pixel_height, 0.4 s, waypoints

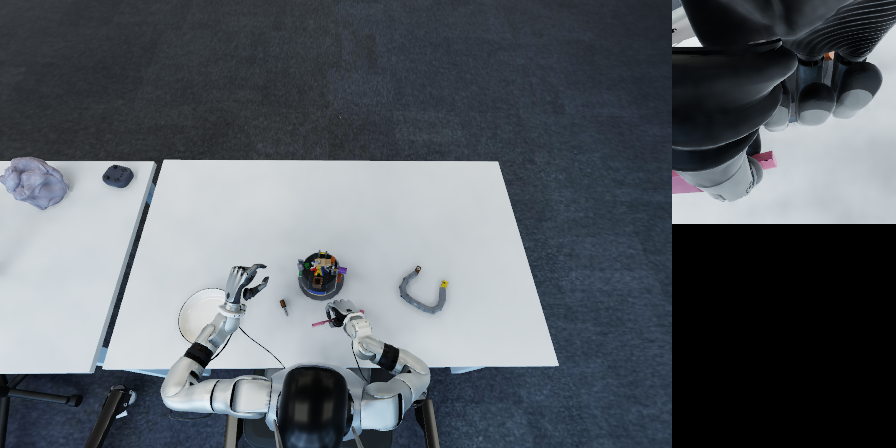R 0 1068 237, -67 68 -28, -26 13 96, 5, tips -42 82 124, -38 101 124, -32 75 77, -47 78 73, -57 81 60. L -176 877 320, 90 16 41, -17 -74 65, 27, tips 13 77 131, 11 117 130, 14 81 76, 29 84 75, 42 84 66. Camera 1121, 2 88 48, 100 -2 0

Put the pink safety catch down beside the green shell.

R333323026504508494495t500500500i500500500m500500500 L250249278480484466505t500501500i500499500l500500500
